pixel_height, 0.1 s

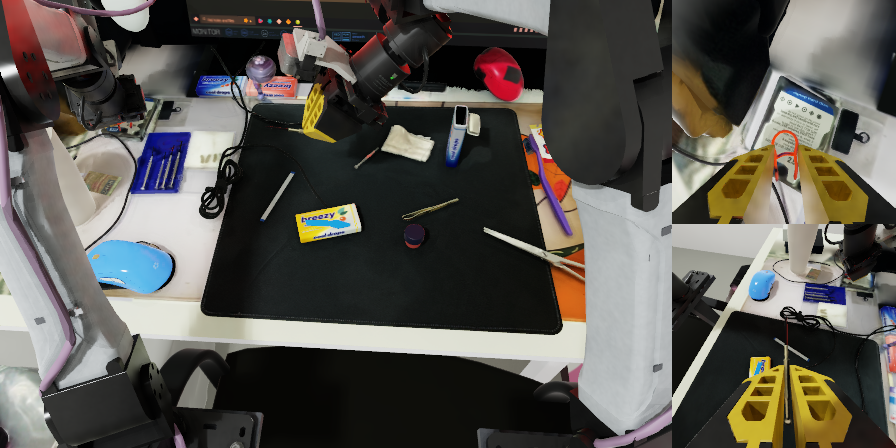R -46 407 438, -73 67 -13, -19 -2 98, 5. L -375 520 597, -19 86 48, 95 3 32, 22. Camera 544, -3 81 58, 100 4 0

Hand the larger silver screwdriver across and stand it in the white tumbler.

R309125143500498501495 L123113025504501498496
